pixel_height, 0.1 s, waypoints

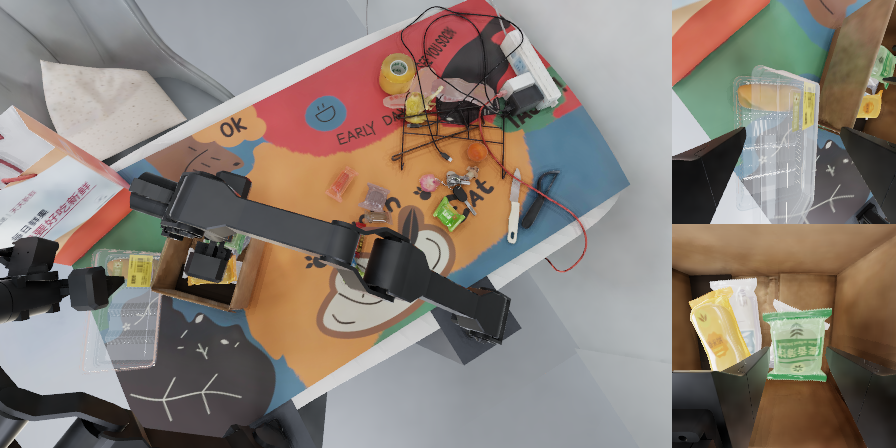R -208 679 138, -17 98 5, 24 -1 97, 51. L -407 632 39, 29 92 24, 95 -31 4, 86. Camera 751, 0 98 22, 100 0 0

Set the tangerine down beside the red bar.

R226232071500500500506 L097283119500500501500
